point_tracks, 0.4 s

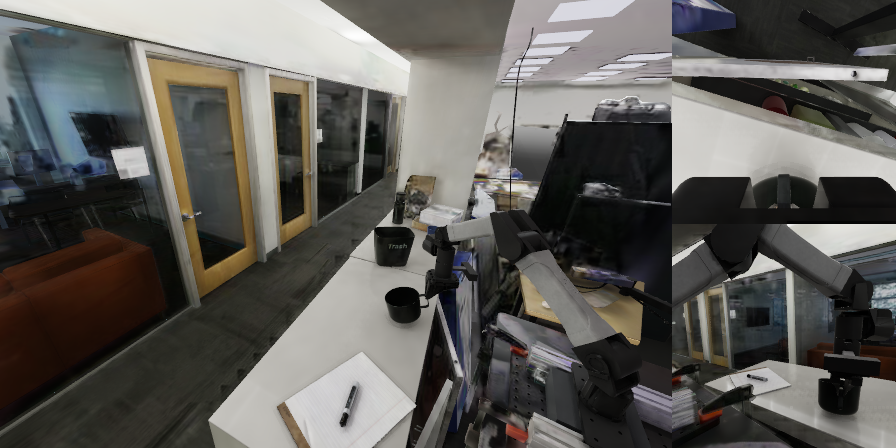R 334 262 985, 0 94 33, -12 33 -94, 11. Camera 728, 2 -92 -39
0: (430.9, 266.1, 0.946)
1: (426.2, 293.0, 1.000)
2: (427.9, 297.9, 0.971)

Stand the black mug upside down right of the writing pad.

0: (421.1, 247.4, 0.929)
1: (415.1, 274.2, 0.990)
2: (416.9, 278.8, 0.964)
